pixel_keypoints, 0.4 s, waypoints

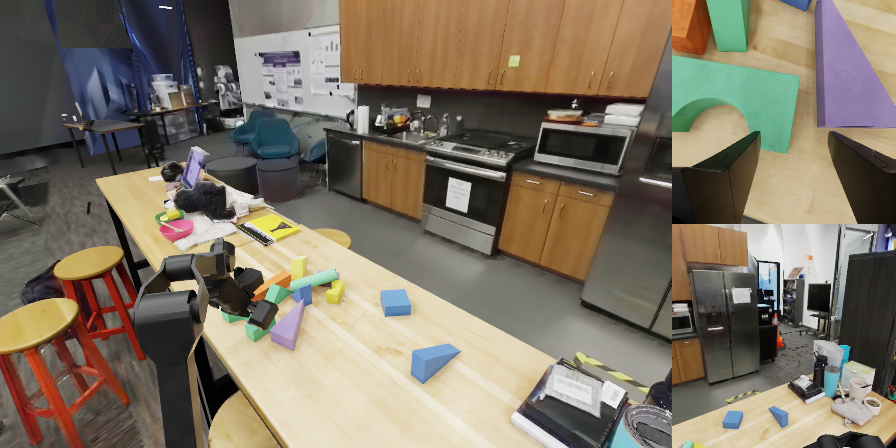R -207 238 887, 27 62 74, 85 20 -48, 48. Camera 665, -3 -90 -43

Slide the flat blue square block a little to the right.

R418592444433617453451627458
